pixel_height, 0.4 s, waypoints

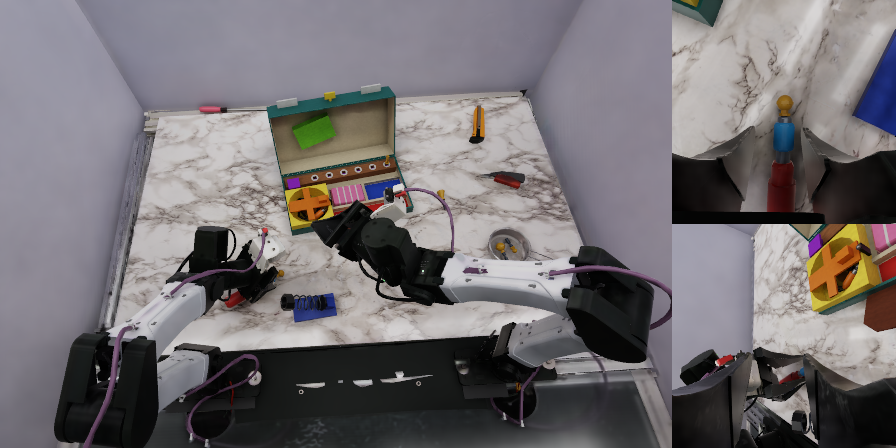R -27 713 379, -55 32 77, 55 83 6, 51. L -172 869 338, 61 67 42, 57 0 -82, 45. Camera 890, -1 88 48, 100 2 0

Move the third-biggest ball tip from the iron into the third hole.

R324226186501501501501 L267277021500500500501
